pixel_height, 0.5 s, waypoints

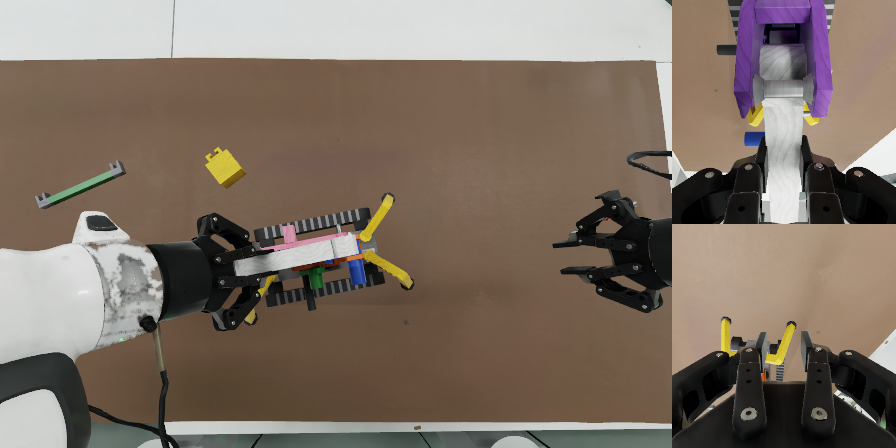R 330 486 9, -33 94 -3, 24 6 -97, 35. L -92 463 0, 52 84 12, -19 -2 98, 25. Camera 748, 0 99 11, 100 0 0

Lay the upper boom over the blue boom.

R568257262 L268262284499500500475
